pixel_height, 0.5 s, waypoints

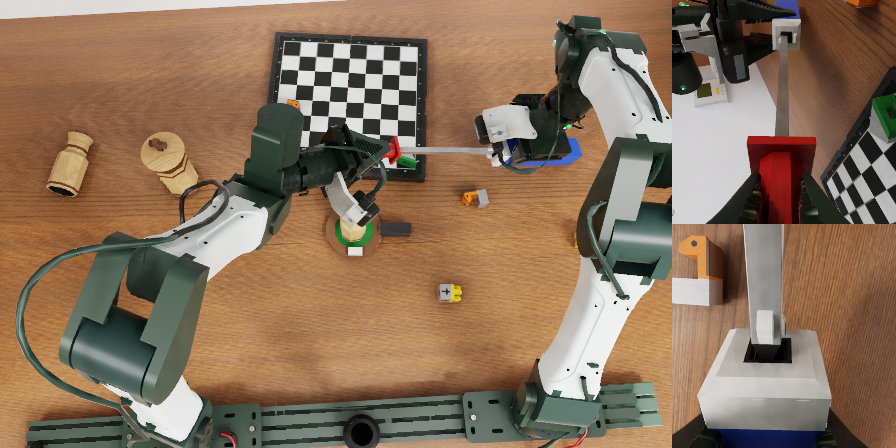R 275 827 410, -27 96 -5, -17 1 99, 34. L 54 742 370, 86 33 39, -34 94 -6, 20. Camera 895, -1 94 33, 100 1 0

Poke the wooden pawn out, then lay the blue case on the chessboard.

R504150078500501500466 L397151144500500499480
